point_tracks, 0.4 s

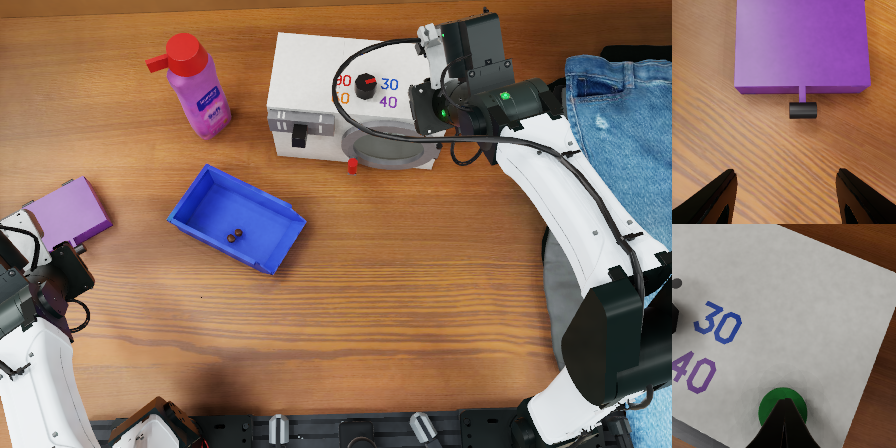R 133 -181 808, -19 -28 94, 95 -30 10, 0. L -394 63 799, -30 -17 94, 84 -51 18, 48. Camera 894, 0 -33 -95
0: (463.2, 103.6, 0.695)
1: (423.2, 98.5, 0.807)
2: (436.4, 94.7, 0.809)
10: (39.5, 293.4, 0.686)
11: (78.0, 256.4, 0.805)
12: (33.1, 281.5, 0.793)

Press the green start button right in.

0: (461.2, 108.7, 0.705)
1: (421.9, 103.2, 0.817)
2: (434.9, 99.3, 0.819)
10: (39.6, 293.2, 0.686)
11: (78.3, 256.1, 0.804)
12: (32.8, 281.6, 0.792)
